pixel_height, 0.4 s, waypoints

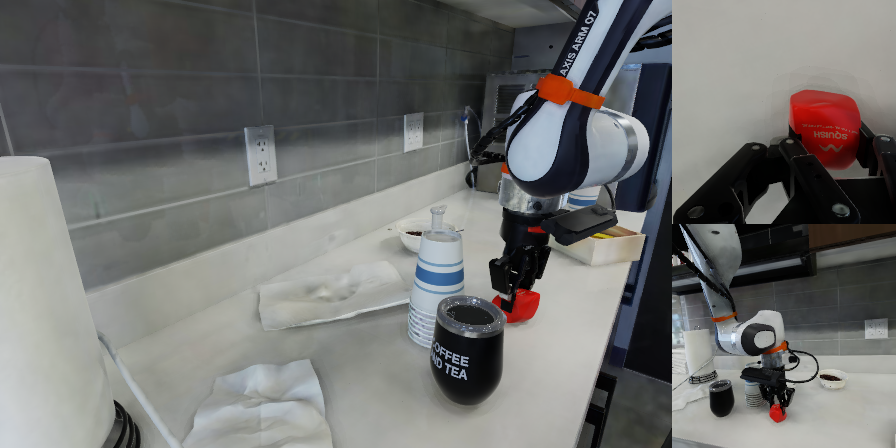R 299 341 596, 0 100 1, -83 0 -56, 41. Camera 373, -1 31 95, 100 2 0

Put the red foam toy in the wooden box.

R519290052499499500460
